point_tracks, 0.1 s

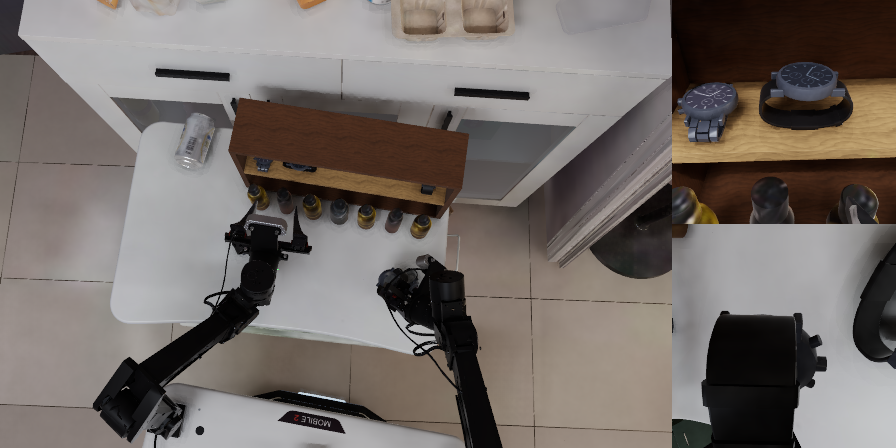R 105 145 1294, -57 -18 80, 64 52 57, 21. L -121 -29 1271, 16 -90 41, 99 16 -3, 79. Camera 1394, 0 -22 -98
0: (428.2, 312.1, 1.198)
1: (381.6, 290.4, 1.283)
2: (393.6, 299.7, 1.306)
10: (263.0, 265.2, 1.223)
11: (299.8, 213.6, 1.270)
12: (250.8, 205.6, 1.273)

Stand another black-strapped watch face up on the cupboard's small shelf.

0: (417.2, 316.2, 1.191)
1: (379.9, 290.6, 1.286)
2: (386.6, 294.2, 1.297)
10: (262.9, 265.2, 1.223)
11: (299.6, 213.5, 1.270)
12: (250.9, 205.6, 1.273)
